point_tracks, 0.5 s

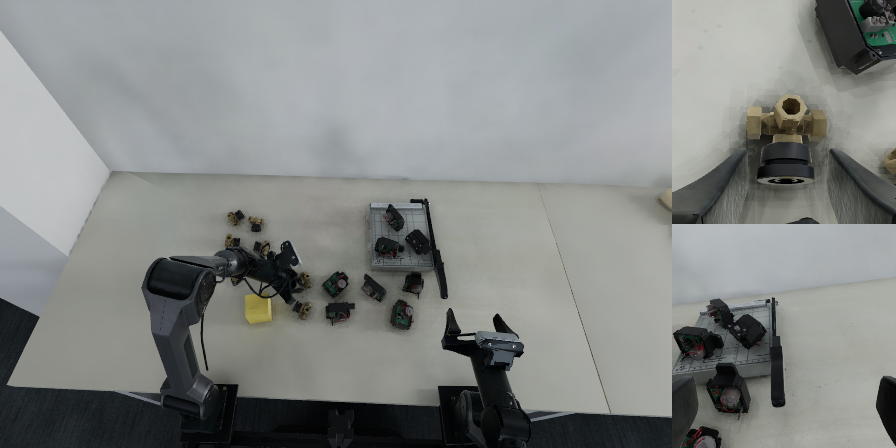R 304 207 803, 4 -65 76, 99 13 7, 99. L -112 163 1024, 50 35 79, 41 71 -57, 43. Camera 937, 0 -54 -84
0: (489.3, 370.1, 0.712)
1: (447.6, 314.8, 0.799)
2: (499.9, 321.1, 0.806)
10: (268.5, 271.7, 0.929)
11: (300.2, 291.3, 1.006)
12: (292.4, 273.4, 1.042)

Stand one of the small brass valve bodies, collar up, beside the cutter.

10: (268.2, 271.6, 0.927)
11: (298.0, 287.3, 1.012)
12: (293.5, 277.0, 1.033)
